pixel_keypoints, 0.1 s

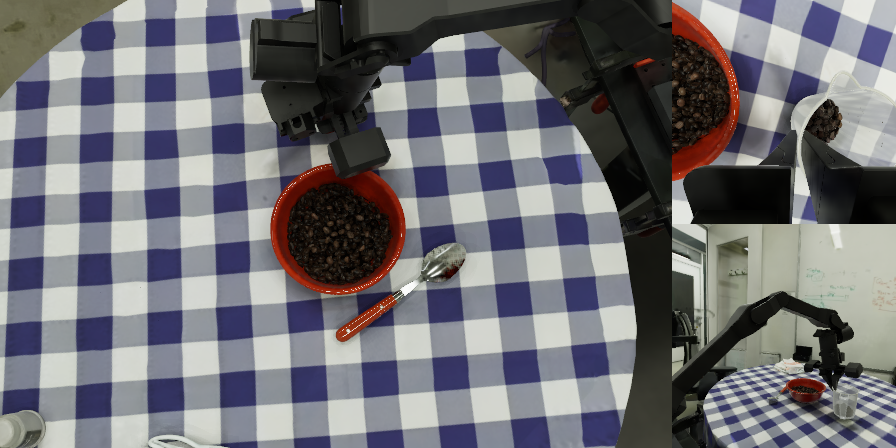R -14 -132 865, -21 18 96, -35 -93 10, 2. Camera 903, 0 -23 -97

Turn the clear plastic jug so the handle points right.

R521264503502337502492320500
